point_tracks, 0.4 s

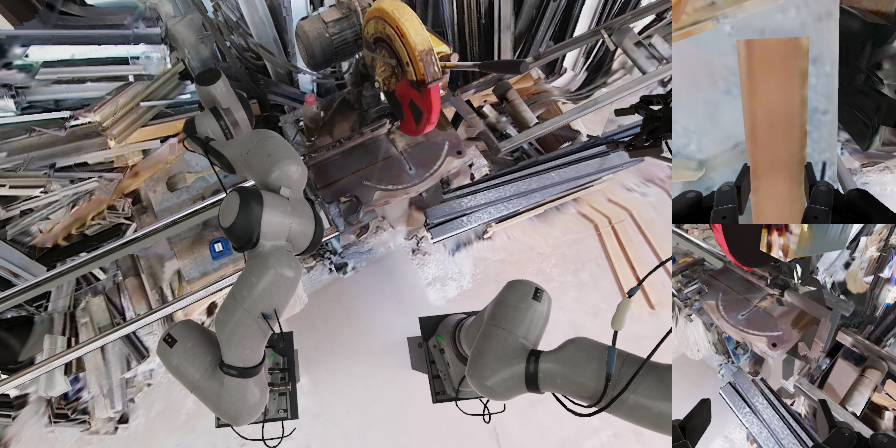R 632 -219 904, -64 -7 77, 41 -88 26, 89. L -319 -249 1295, -1 32 95, 90 -42 15, 47. Camera 1195, -1 -29 -96
0: (677.7, 122.5, 0.811)
1: (604.4, 148.8, 0.890)
2: (615.1, 110.5, 0.918)
10: (230.7, 128.7, 1.182)
11: (249.0, 144.9, 1.300)
12: (230.2, 152.7, 1.290)

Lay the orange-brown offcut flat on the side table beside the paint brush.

10: (232.5, 130.6, 1.205)
11: (245.5, 147.6, 1.322)
12: (238.0, 150.7, 1.318)
